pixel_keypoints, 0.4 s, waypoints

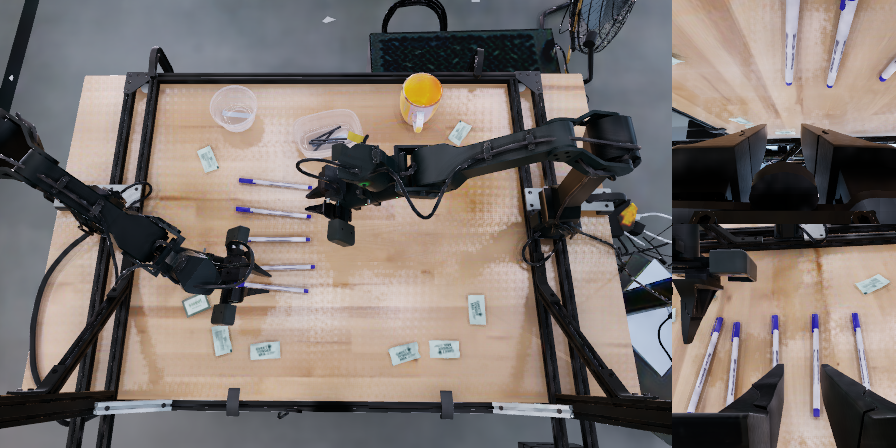R -45 -41 864, -80 15 59, 4 -95 31, 20. L -138 114 897, 76 27 59, 11 -95 30, 24. Camera 972, -1 -31 -95

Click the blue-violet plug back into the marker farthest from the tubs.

R530447499475483498477449501 L360562478421564482416603480
